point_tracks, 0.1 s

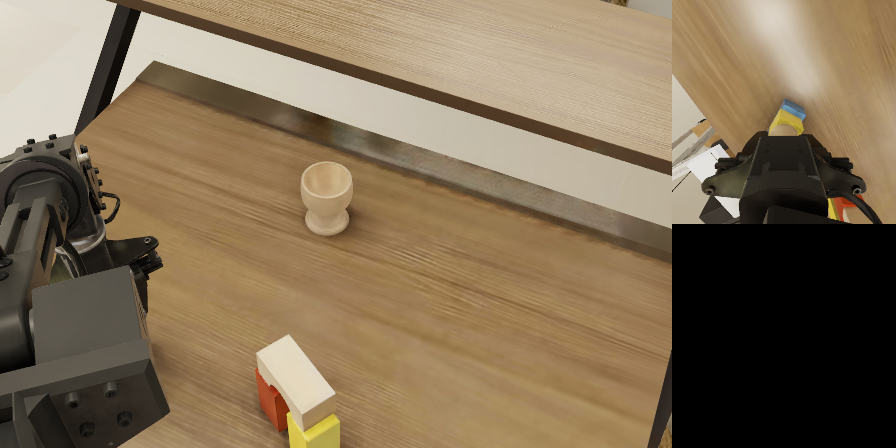R -177 70 626, 1 67 75, 83 -42 37, 29. Camera 604, 0 -65 -76
0: (69.0, 209.4, 0.537)
1: (78.9, 328.9, 0.617)
2: (137.9, 299.6, 0.635)

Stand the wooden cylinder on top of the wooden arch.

0: (89.2, 180.0, 0.499)
1: (103.2, 304.9, 0.583)
2: (153.1, 282.6, 0.596)
